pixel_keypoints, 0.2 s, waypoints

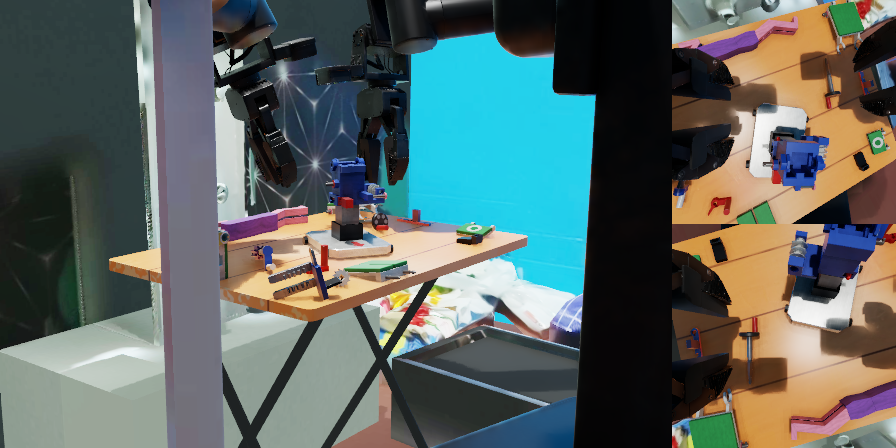R 83 -77 1528, 2 100 5, -55 -3 83, 45. L -90 -73 1381, 31 89 34, 46 17 -87, 29. Camera 311, 0 -98 -20

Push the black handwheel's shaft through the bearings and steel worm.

R543341499552441506539442492 L420329500452435498438430502
